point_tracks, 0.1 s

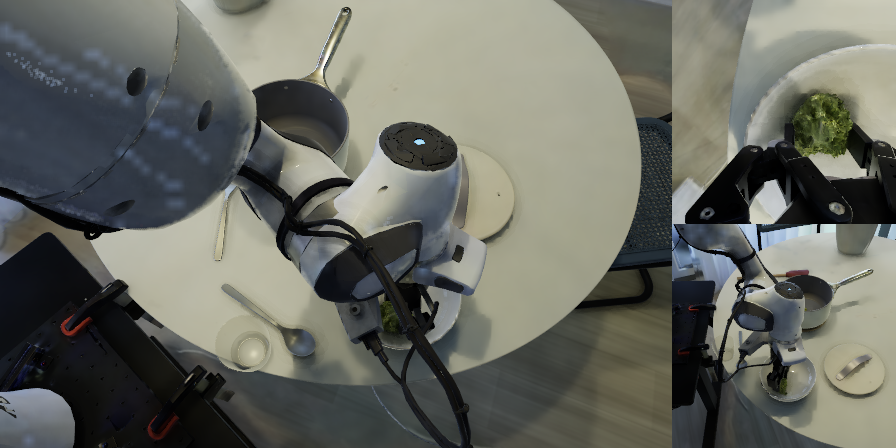R 94 134 647, 6 60 80, -33 -74 58, 45. Camera 671, 0 -46 -89
0: (403.7, 272.9, 0.551)
1: (407.9, 332.5, 0.628)
2: (390.0, 295.0, 0.666)

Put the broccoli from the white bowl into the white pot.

0: (403.7, 270.6, 0.545)
1: (407.8, 330.7, 0.622)
2: (390.0, 293.6, 0.659)
